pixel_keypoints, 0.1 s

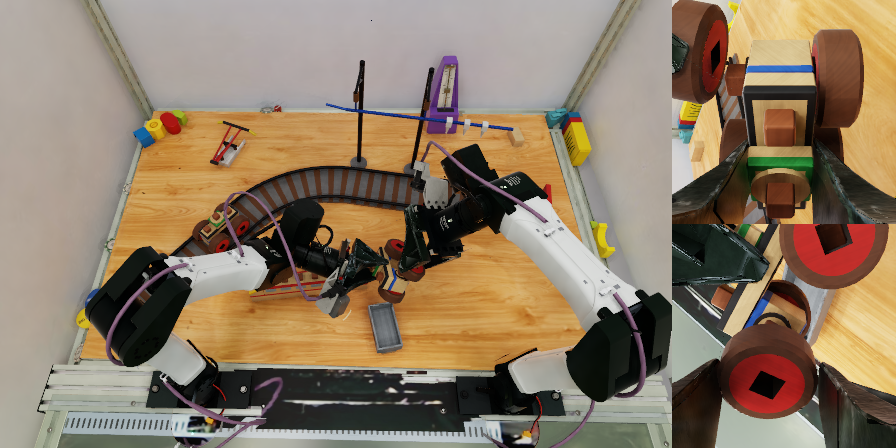R 142 72 848, -59 36 72, 77 0 64, 51. L 84 89 891, 94 34 8, -34 80 50, 31. Camera 953, -2 -51 -86

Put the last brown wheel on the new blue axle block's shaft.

R624526509563559514584556504 L485537500539579497547557504
